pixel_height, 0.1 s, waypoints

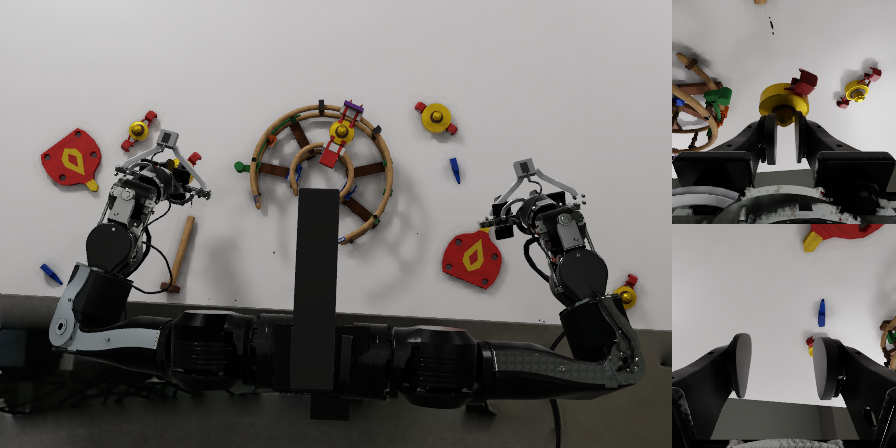R 309 1412 254, -8 89 46, -98 1 -19, 51. L -278 1440 316, 14 87 47, -96 0 29, 16. Camera 1560, 0 99 15, 100 0 0

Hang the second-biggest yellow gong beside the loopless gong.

R516201148501499499501 L176167126501499500484
